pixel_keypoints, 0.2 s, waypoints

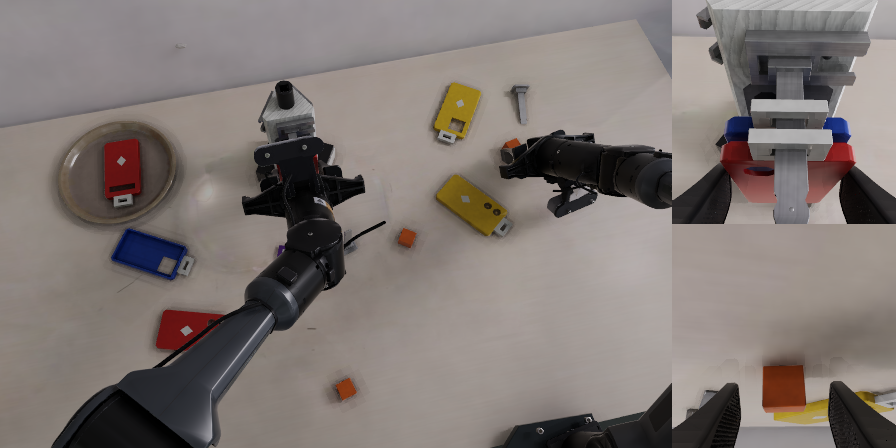R 320 -126 845, -27 -25 93, -92 35 -17, 46. L -54 -74 716, -16 -49 86, 98 -18 8, 59. Camera 764, 0 -38 -92

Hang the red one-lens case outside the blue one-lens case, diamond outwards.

R727402509696378507664399509 L472481500476422498451428502
